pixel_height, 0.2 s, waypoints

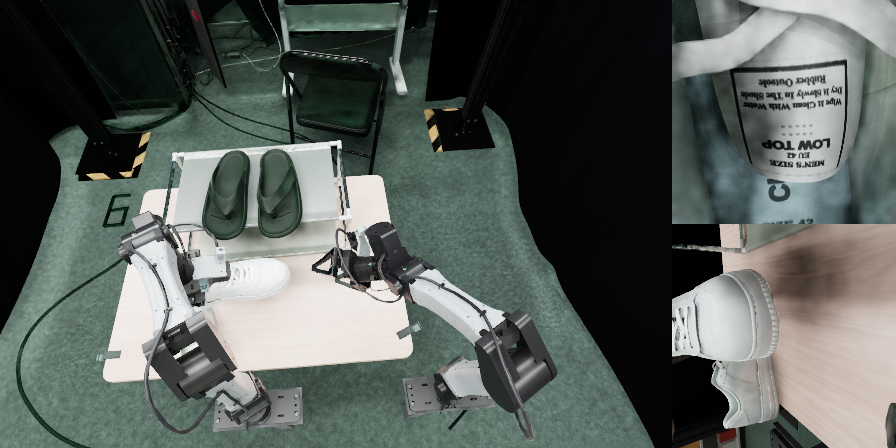R -25 832 359, -85 52 13, 52 85 4, 97. L -337 833 324, 7 100 4, 27 2 -96, 80. Camera 995, -1 86 51, 100 1 0

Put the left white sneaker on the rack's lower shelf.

R331275164504497535501 L226286145511516492477
